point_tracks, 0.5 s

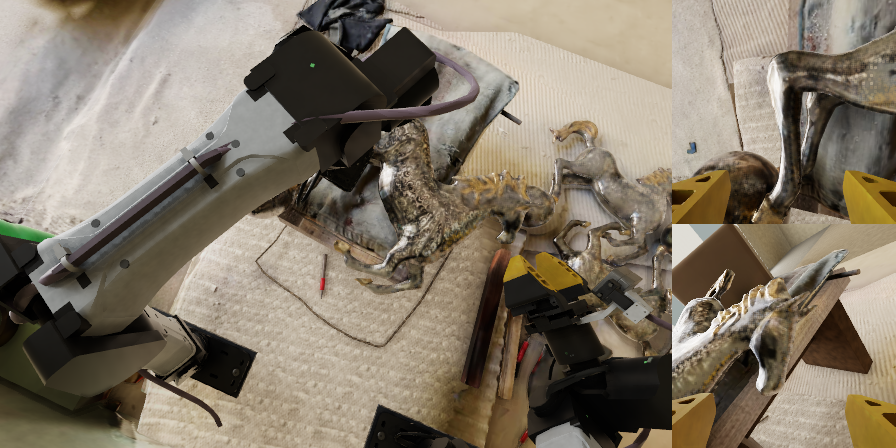R 278 55 505, -28 -89 36, 81 -2 59, 67. L -20 -102 493, -13 -13 98, 85 50 18, 57. Camera 782, 0 -26 -97
0: (576.6, 348.9, 0.463)
1: (517.0, 265.4, 0.480)
2: (546.6, 260.4, 0.531)
10: (332.0, 142.2, 0.375)
11: (344.9, 165.0, 0.500)
12: (297.3, 135.0, 0.486)

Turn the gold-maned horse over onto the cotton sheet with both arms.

0: (565.5, 346.6, 0.481)
1: (514.0, 266.5, 0.484)
2: (535.8, 259.3, 0.542)
10: (332.0, 142.2, 0.375)
11: (344.6, 164.8, 0.499)
12: (297.7, 135.2, 0.486)
